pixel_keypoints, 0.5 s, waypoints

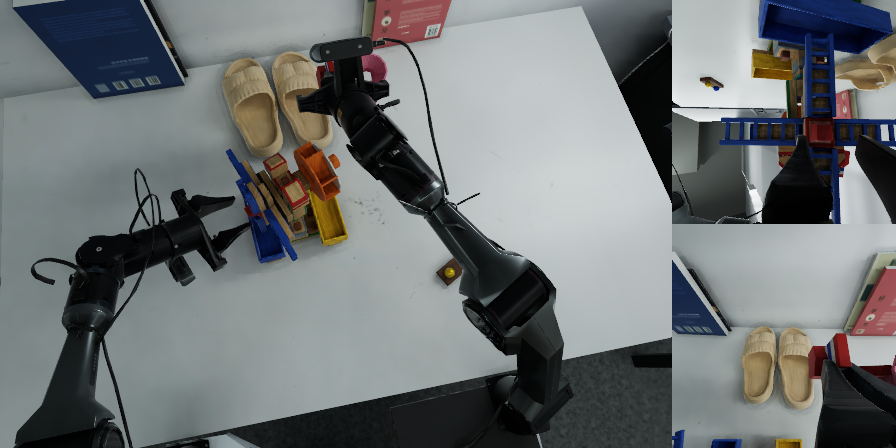R -6 -238 753, -25 -61 75, 97 -22 14, 8. L -169 -14 776, 70 -33 63, -54 -82 18, 47. Camera 930, 0 -29 -96

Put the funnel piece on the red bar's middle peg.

R489364393455320406467313406 L334524500389462501411514500
